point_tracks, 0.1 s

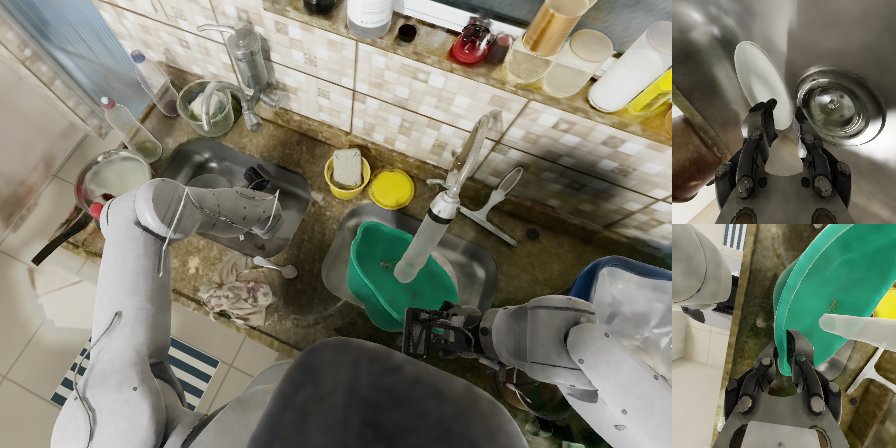R 159 187 658, -51 17 84, 14 -95 27, 6. L -324 -50 1060, -59 -12 80, 59 62 52, 21. Camera 872, 0 -35 -94
0: (479.0, 332.2, 0.557)
1: (422.7, 334.1, 0.655)
2: (423.7, 319.3, 0.662)
10: (240.8, 210.7, 0.963)
11: (230.7, 211.6, 1.070)
12: (220.1, 202.5, 1.049)

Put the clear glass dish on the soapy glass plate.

0: (478.9, 332.2, 0.557)
1: (422.8, 332.4, 0.655)
2: (423.5, 321.1, 0.661)
10: (239.3, 210.5, 0.965)
11: (226.4, 208.7, 1.066)
12: (221.3, 204.3, 1.055)
